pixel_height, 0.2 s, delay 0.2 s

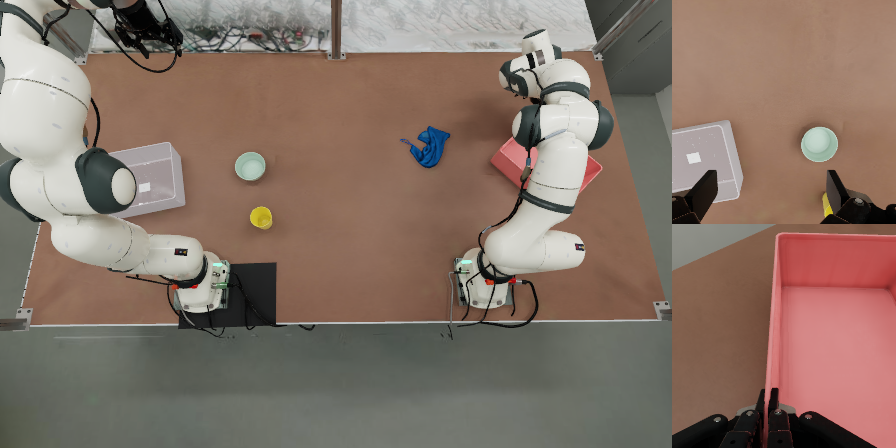R 841 1147 735, 47 71 -53, -73 -3 -69, 6. L -476 753 695, 3 100 -2, 100 -3 4, 89. Camera 1238, 0 96 27, 100 0 0

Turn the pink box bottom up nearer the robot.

R553111168516501515494
